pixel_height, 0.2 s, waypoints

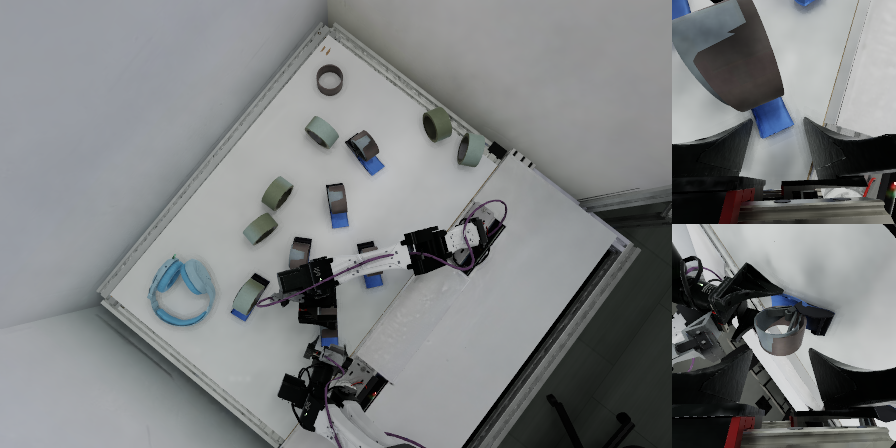R -8 1082 -180, -2 71 -70, -2 70 71, 91. L -7 1159 -281, 28 57 77, 94 -1 -34, 81. Camera 1184, 1 100 7, 100 -1 0

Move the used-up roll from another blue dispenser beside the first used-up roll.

R330313102500500500501 L331342022500500501501
